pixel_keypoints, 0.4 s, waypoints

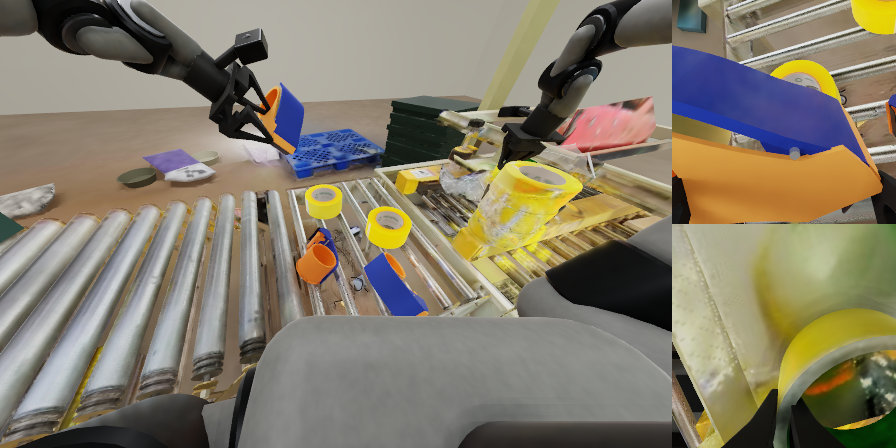R 432 -152 485, -3 58 82, 100 2 2, 5. L -143 -206 389, 58 27 77, 16 89 -43, 82. Base. Camera 415, 2 -72 -69

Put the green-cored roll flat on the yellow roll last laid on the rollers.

R712336491664409493671409492 L367276502431368524431339481 B500500500
